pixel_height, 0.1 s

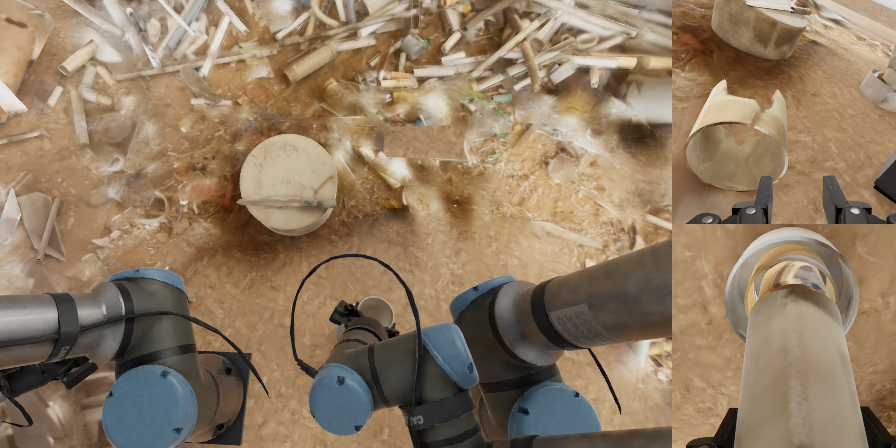R 58 736 72, 19 90 39, -87 -3 50, 75. L -503 799 31, 80 41 43, 57 -34 -75, 36. Camera 906, -2 94 34, 100 2 0

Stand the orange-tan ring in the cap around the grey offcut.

R371321170509500496460 L110340107500500500499
